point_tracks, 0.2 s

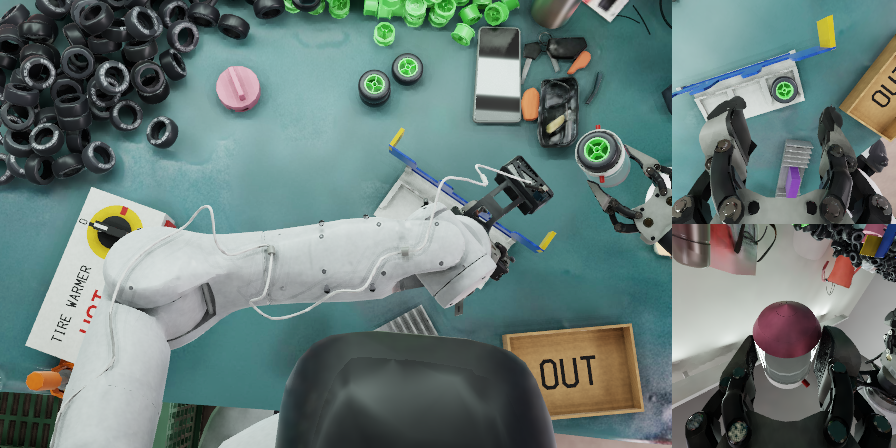R 365 -76 1115, -65 -71 27, -69 70 20, 60. L 209 22 1157, 37 -5 93, 62 75 -21, 65. Camera 1299, 0 -17 -99
0: (677.8, 231.1, 1.083)
1: (632.0, 145.5, 1.108)
2: (587.2, 188.1, 1.123)
10: (467.1, 246.8, 1.046)
11: (507.0, 263.6, 1.148)
12: (466.6, 217.2, 1.166)

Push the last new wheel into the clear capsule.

0: (677.7, 231.0, 1.083)
1: (620.4, 156.4, 1.111)
2: (598.4, 177.2, 1.119)
10: (469.2, 253.0, 1.077)
11: (503.8, 270.7, 1.182)
12: (465.3, 223.4, 1.198)
